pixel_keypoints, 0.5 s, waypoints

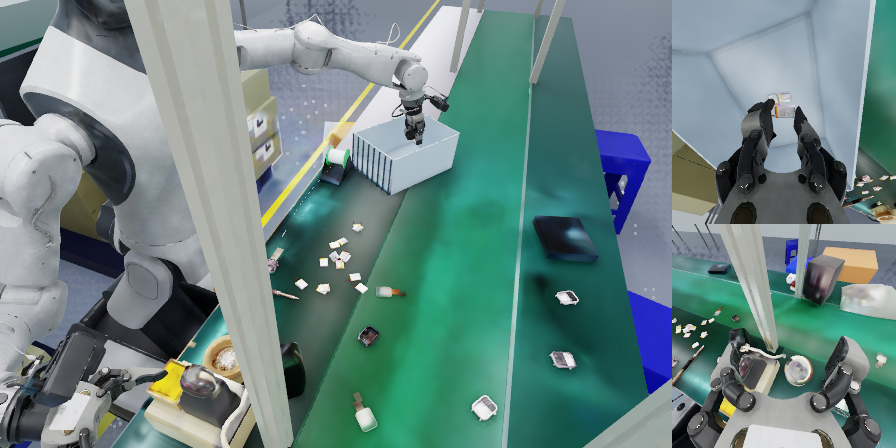R -228 252 486, 96 19 20, 1 69 -72, 121. L 281 -294 1340, 24 66 72, 31 65 -70, 25. Camera 803, 0 -74 -67

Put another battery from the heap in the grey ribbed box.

L572354534580394541577390527
